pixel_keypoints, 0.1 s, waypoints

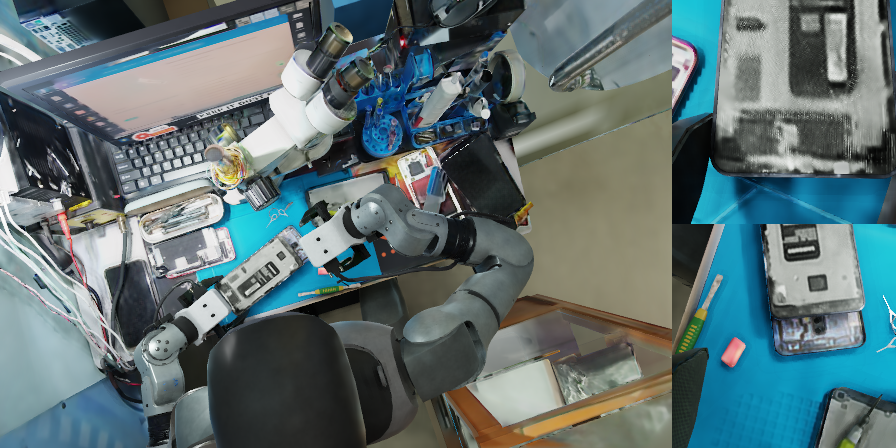R -30 36 743, -57 35 74, -51 -86 1, 82. L -192 134 817, 51 -37 77, 62 79 -3, 73. Camera 851, 2 -4 -100

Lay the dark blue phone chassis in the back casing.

R498505520480577525449503527 L356642505425618487401561486
